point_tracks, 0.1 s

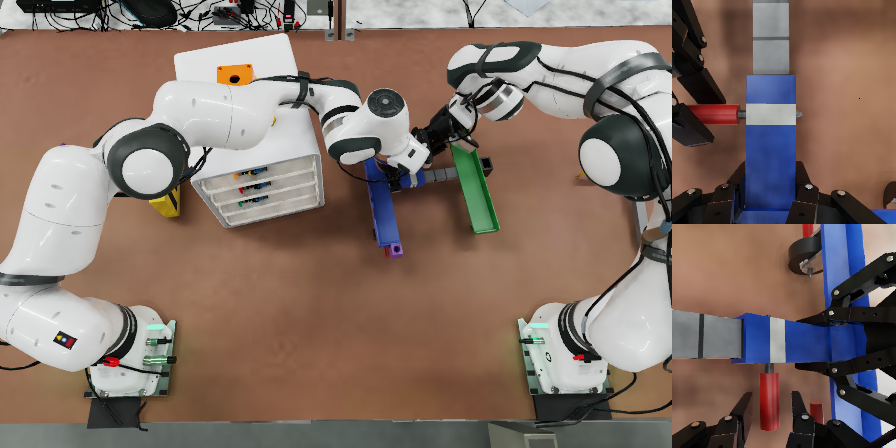R 201 -177 1108, -60 59 54, -74 -15 -66, 36. L 156 -116 1089, 18 34 92, 13 92 -36, 39. Camera 1039, -1 -36 -93
0: (441.0, 128.8, 1.043)
1: (414.9, 162.5, 1.127)
2: (402.4, 157.3, 1.090)
10: (390.8, 159.9, 0.979)
11: (395.4, 191.0, 1.079)
12: (391.4, 171.7, 1.100)

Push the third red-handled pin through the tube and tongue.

0: (441.8, 128.4, 1.042)
1: (415.6, 162.0, 1.125)
2: (403.0, 156.8, 1.088)
10: (390.5, 158.3, 0.981)
11: (394.2, 183.1, 1.088)
12: (392.8, 176.6, 1.096)
